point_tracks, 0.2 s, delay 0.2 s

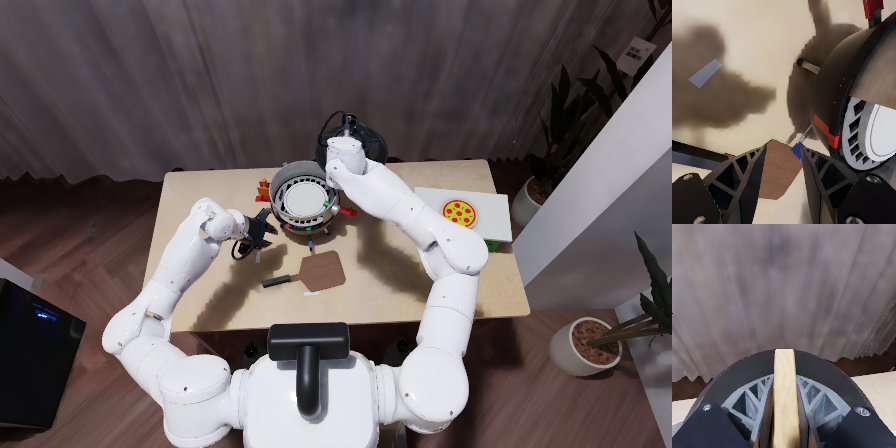R 44 -245 1132, 9 -46 88, 100 7 -6, 16. L -188 42 1240, 45 20 87, 51 -86 -6, 27. Camera 1224, -1 -50 -87
0: (349.7, 148.0, 1.026)
1: (345.6, 134.3, 1.133)
2: (358.7, 135.1, 1.131)
10: (248.2, 230.4, 1.135)
11: (277.3, 231.1, 1.238)
12: (269.5, 244.7, 1.241)

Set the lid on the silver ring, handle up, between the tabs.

0: (325.5, 146.7, 0.971)
1: (318.8, 132.6, 1.075)
2: (326.4, 131.9, 1.076)
10: (248.2, 230.3, 1.135)
11: (277.3, 231.2, 1.238)
12: (269.6, 244.6, 1.241)
